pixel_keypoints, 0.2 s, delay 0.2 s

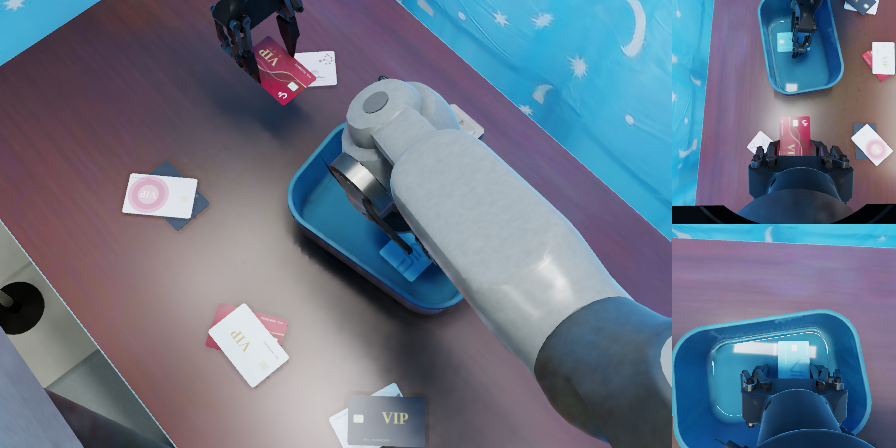R 94 15 889, 12 26 96, 70 66 -27, 74. L -73 -187 863, 13 49 86, -72 65 -26, 53. Camera 846, 0 -38 -93

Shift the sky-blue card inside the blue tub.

R576476501551482500605555501 L414146500418285502458238499
